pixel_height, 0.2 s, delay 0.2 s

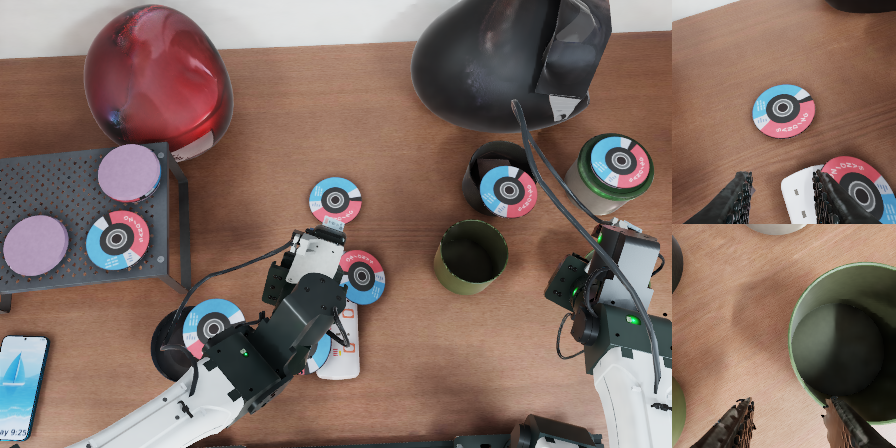R 346 783 212, 27 84 47, 87 0 -50, 33. L -35 747 240, 18 54 82, 95 12 -29, 33. Camera 909, -1 93 36, 100 1 0

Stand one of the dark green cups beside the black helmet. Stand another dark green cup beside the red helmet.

R588273133503502499499 L416235149478558500499
